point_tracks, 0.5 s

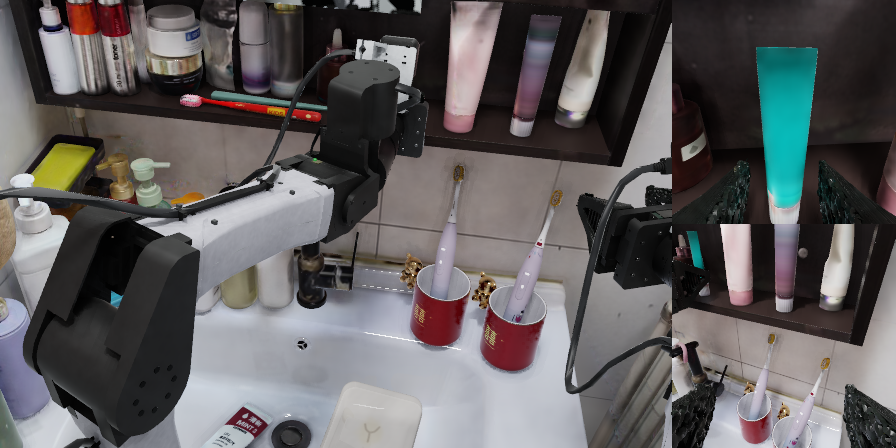R 275 -21 611, -23 -51 83, 97 -11 20, 72. L 71 -159 782, 25 -56 79, 97 17 -18, 41. Camera 717, 3 -81 -59
0: (709.7, 273.7, 0.512)
1: (577.8, 207.7, 0.602)
2: (662.1, 197.6, 0.620)
10: (373.8, 139.8, 0.687)
11: (417.7, 98.8, 0.776)
12: (369.2, 92.1, 0.787)

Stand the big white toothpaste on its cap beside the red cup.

0: (709.6, 273.8, 0.512)
1: (577.7, 207.8, 0.602)
2: (662.0, 197.7, 0.620)
10: (358.7, 167.1, 0.639)
11: (413.1, 119.2, 0.723)
12: (361.1, 110.8, 0.737)
